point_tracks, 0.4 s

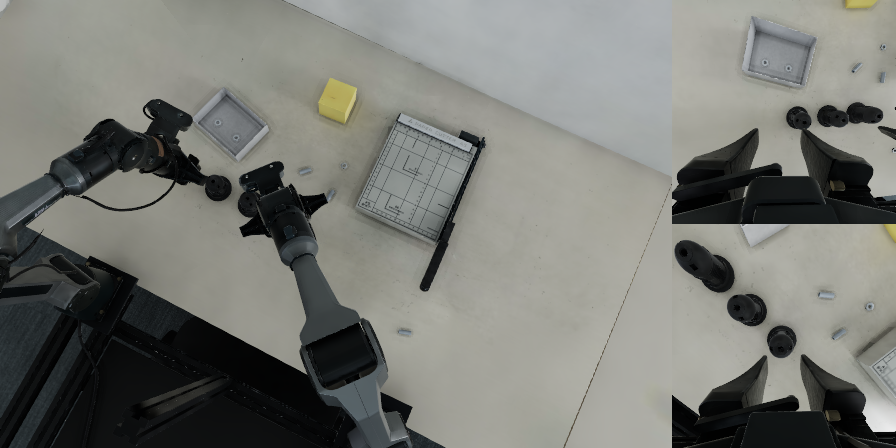R -98 -13 1049, -5 5 100, 93 -37 7, 40. L -290 -115 1024, 15 1 99, 86 49 -13, 52. Camera 1101, 0 -19 -98
0: (282.6, 212.7, 0.929)
1: (271.0, 223.0, 1.047)
2: (299.7, 211.6, 1.051)
10: (151.8, 154.0, 0.905)
11: (198.2, 172.2, 1.019)
12: (166.8, 154.1, 1.029)

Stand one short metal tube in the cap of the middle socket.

0: (295.2, 199.8, 0.924)
1: (287.0, 206.4, 1.043)
2: (309.7, 205.5, 1.044)
10: (151.9, 154.0, 0.905)
11: (198.2, 172.1, 1.019)
12: (167.0, 154.1, 1.029)
